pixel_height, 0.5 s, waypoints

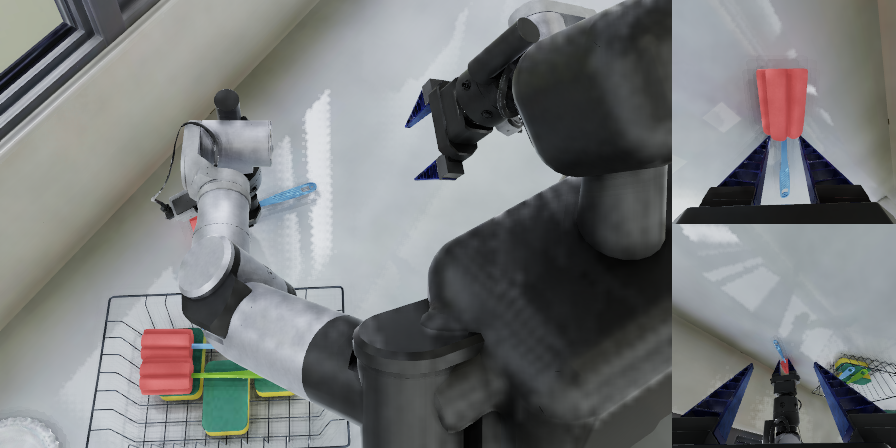R 124 866 669, -40 90 16, 13 23 -97, 90. L -172 1040 672, -11 97 22, -37 -25 89, 44. Camera 1070, 0 85 52, 100 0 0

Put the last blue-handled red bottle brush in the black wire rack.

R416150203500500500501 L241208033500500500456
